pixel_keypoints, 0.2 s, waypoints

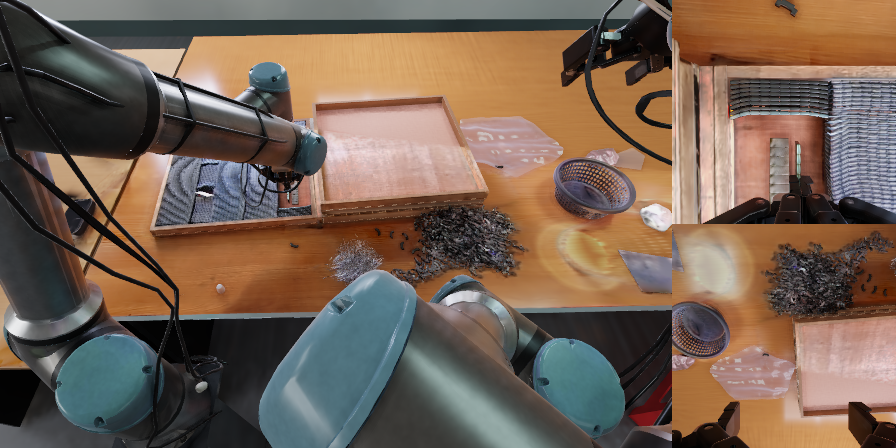R 379 -211 532, 3 13 99, -100 1 3, 87. L -125 -96 943, 1 60 80, -100 8 -5, 3. Camera 728, -1 -60 -80

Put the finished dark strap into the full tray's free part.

L446393501445446500460444501
